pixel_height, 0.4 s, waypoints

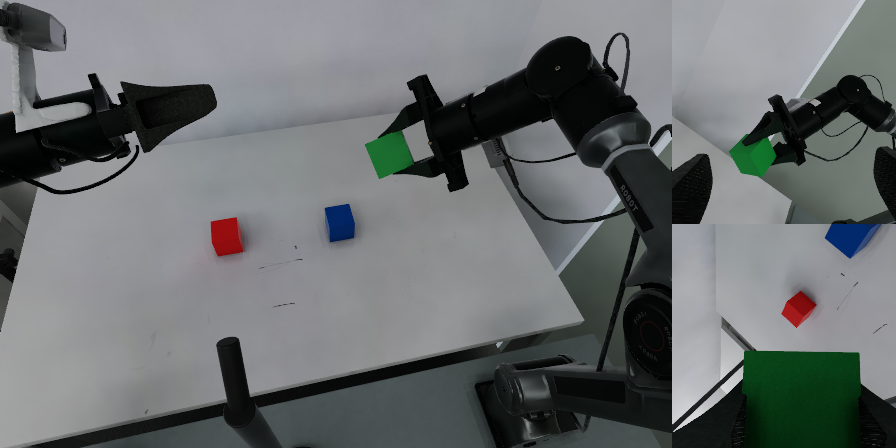R 77 409 418, -69 68 25, 39 64 -66, 47. L -138 261 337, 89 6 46, 41 -55 -73, 94. Camera 700, 0 81 59, 100 1 0

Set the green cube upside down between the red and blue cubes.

R353121355501497538454 L194095440499499497499
